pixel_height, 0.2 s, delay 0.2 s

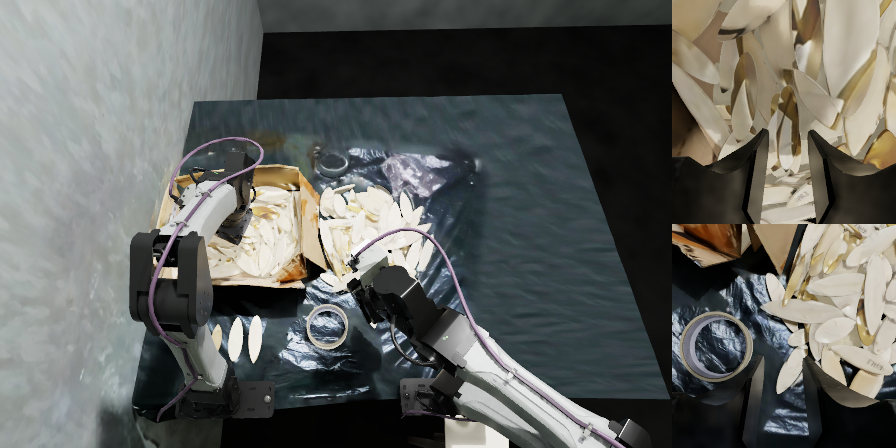R 45 779 241, -50 61 62, 78 0 63, 32. L -257 862 408, -43 90 12, 29 1 96, 32. Camera 918, -1 89 45, 100 1 0

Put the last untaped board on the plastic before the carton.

R363291139500500500501 L236236048500501500499
